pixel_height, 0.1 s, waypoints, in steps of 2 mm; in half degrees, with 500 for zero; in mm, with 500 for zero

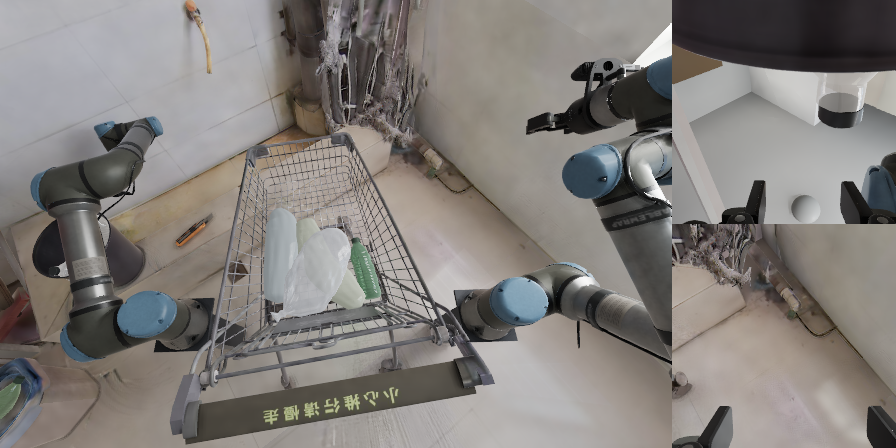R 508 587 536, 0 87 49, 100 0 0, 87. L -897 843 524, -13 -47 -87, 99 0 -15, 53. Camera 1429, -2 90 44, 100 2 0

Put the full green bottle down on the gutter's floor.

R546130421500500500501 L071193296502500500499
